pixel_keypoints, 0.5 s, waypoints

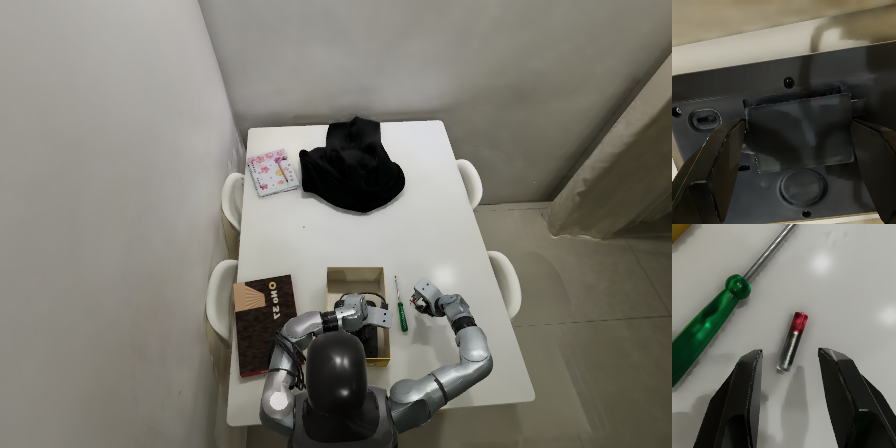R 269 253 1173, -34 17 93, 73 -57 37, 30. L 89 314 1132, 22 57 79, -19 82 -54, 61. Camera 1164, 1 -54 -84

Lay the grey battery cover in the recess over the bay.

R608622500 L522630498528668503531637495
